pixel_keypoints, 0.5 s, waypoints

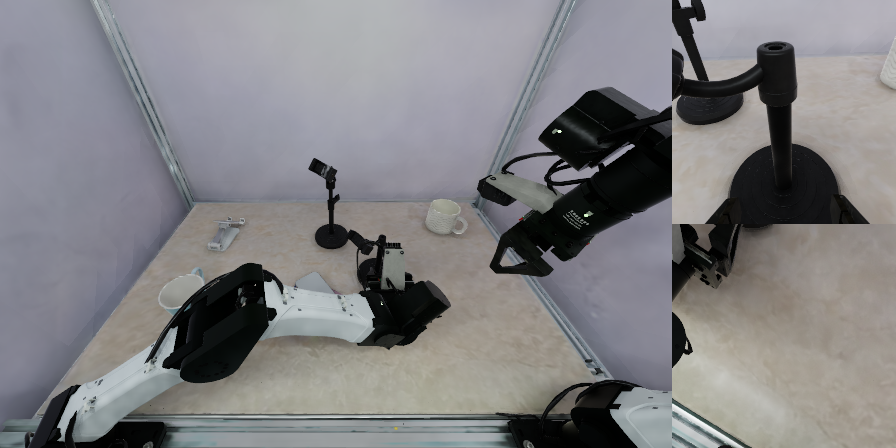R 285 45 397, -19 55 81, 81 -37 45, 91. L 120 120 628, -1 -43 90, 100 -1 0, 51. Camera 575, 0 -77 -64

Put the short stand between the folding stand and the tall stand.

R755476499658568498695521503 L556609546560561540530562539
